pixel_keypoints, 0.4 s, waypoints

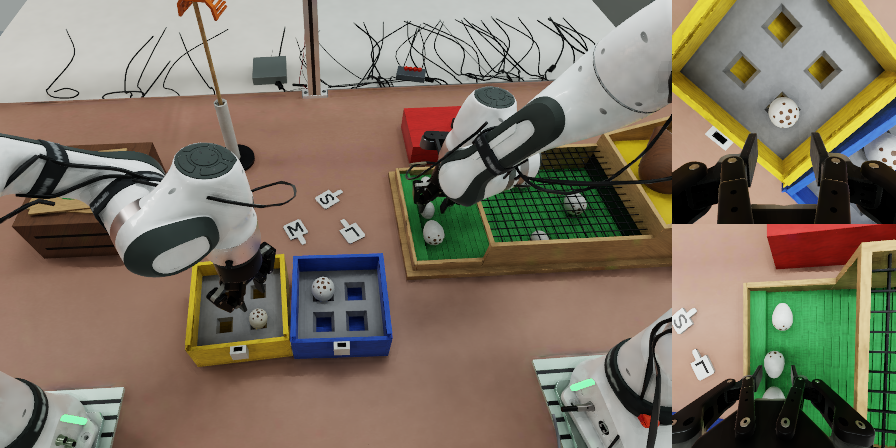R 231 -38 1037, -11 52 85, 99 2 12, 51. L -156 133 790, 0 60 80, 62 -63 47, 44. Camera 869, 0 -60 -80

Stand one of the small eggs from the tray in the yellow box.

R606434520575477518605478519 L404556500427592498404625502
